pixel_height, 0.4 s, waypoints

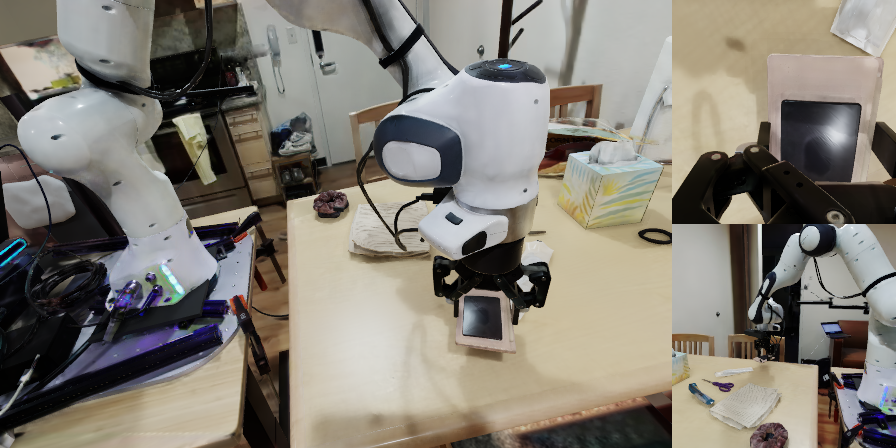R 156 412 341, 3 100 2, 94 -2 -33, 75. Camera 471, -9 53 84, 99 17 0

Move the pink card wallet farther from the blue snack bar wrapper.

R476313065498501504461
